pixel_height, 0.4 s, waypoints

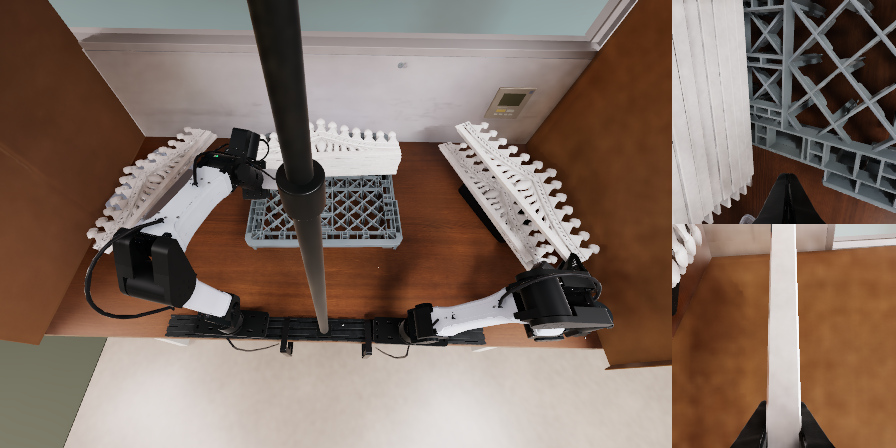R 625 686 295, 35 -7 93, 3 -100 -8, 12. L -206 661 520, 9 86 51, 4 51 -86, 0. Camera 863, 0 86 50, 100 0 0

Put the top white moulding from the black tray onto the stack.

R584235269512489505488 L265184202500500500500
